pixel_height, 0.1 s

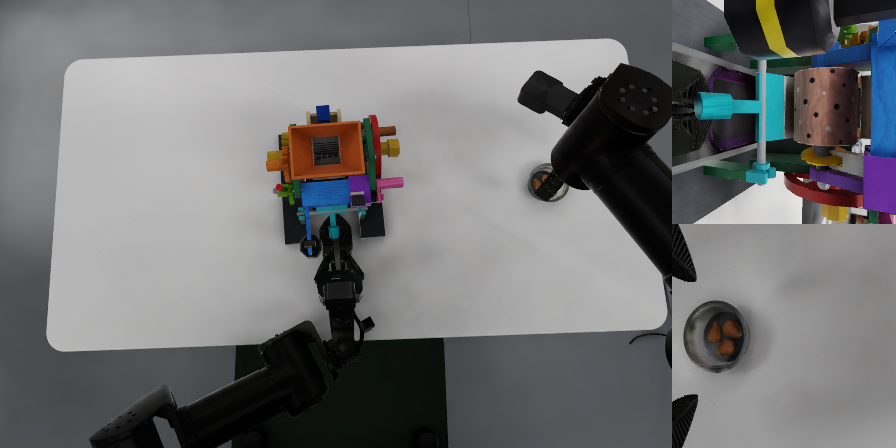R 400 812 227, 10 99 -10, 65 1 76, 95. L -11 853 155, -7 29 95, 100 0 7, 0. Camera 867, -1 99 17, 100 1 0

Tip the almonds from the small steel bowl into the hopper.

R554177053500500500499 L333218014500499500501
